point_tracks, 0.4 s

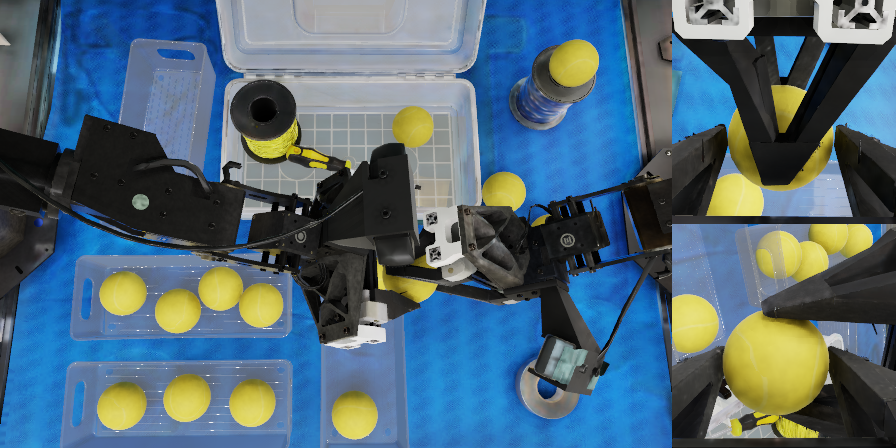R 75 49 498, -75 27 60, -66 -29 -70, 52. L 69 48 497, 75 25 61, 3 91 -41, 53. Camera 678, 0 -20 -98
0: (535.2, 244.3, 0.426)
1: (433.0, 282.1, 0.524)
2: (391.7, 265.9, 0.473)
10: (310.2, 246.1, 0.423)
11: (410.1, 310.7, 0.482)
12: (403.9, 239.2, 0.511)

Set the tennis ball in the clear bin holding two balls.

0: (538.1, 242.3, 0.425)
1: (438.2, 283.0, 0.526)
2: (391.2, 264.5, 0.469)
10: (307.0, 247.0, 0.424)
11: (406.6, 309.2, 0.483)
12: (401.0, 243.2, 0.511)
